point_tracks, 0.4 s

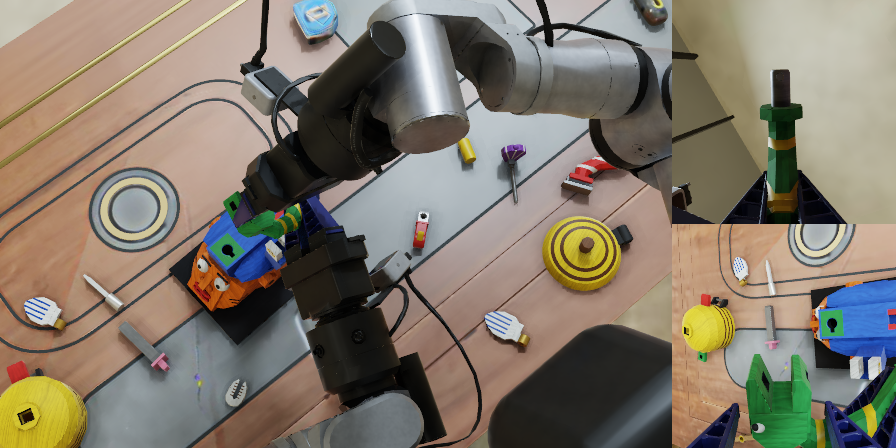R -83 -14 994, -57 35 74, 66 -33 67, 54. L -46 -41 1048, -30 -93 20, -57 34 75, 18. Camera 1201, 0 -34 -94
0: (321.2, 166.4, 0.904)
1: (232.3, 222.1, 0.969)
2: (282.4, 199.6, 1.018)
10: (326.7, 288.7, 1.024)
11: (286.0, 193.9, 1.063)
12: (304.1, 181.3, 1.034)

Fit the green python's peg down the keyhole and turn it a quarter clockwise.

0: (315.0, 169.9, 0.911)
1: (241.8, 218.9, 0.989)
2: (264.5, 208.8, 1.011)
10: (326.8, 288.7, 1.024)
11: (290.2, 191.0, 1.056)
12: (299.7, 184.3, 1.041)
